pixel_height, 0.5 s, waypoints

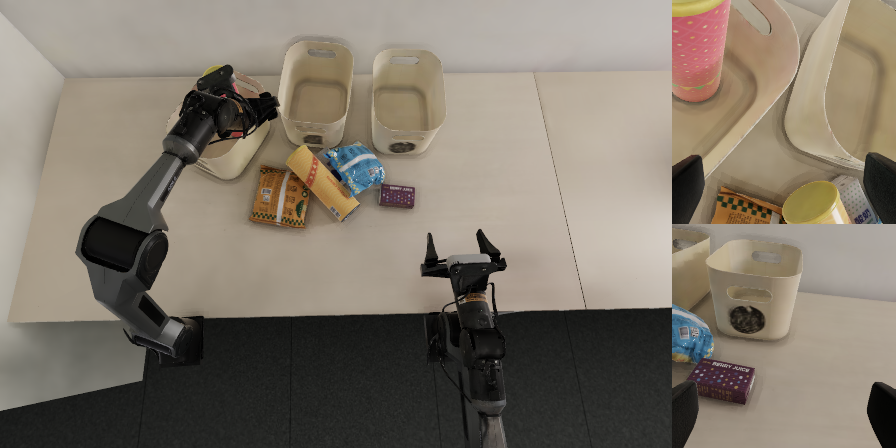R 253 742 206, -3 29 96, 100 -7 5, 95. L -178 718 478, 13 84 52, 93 -29 23, 89. Camera 919, 1 95 30, 100 -1 0

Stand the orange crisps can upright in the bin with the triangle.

R455237177 L288149144463464484502
